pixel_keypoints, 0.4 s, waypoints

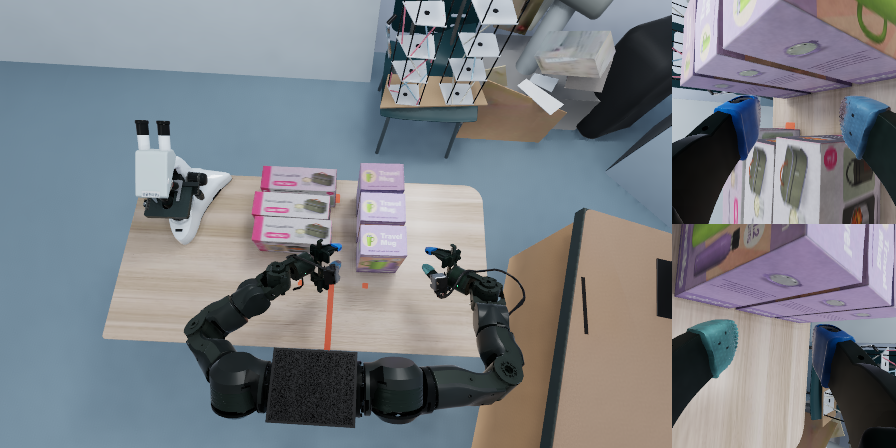R 252 96 1048, -59 -43 68, 2 -85 -52, 50. L 3 87 1048, 65 -38 65, -2 85 52, 50. Camera 1230, 0 -33 -94

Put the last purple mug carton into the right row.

done
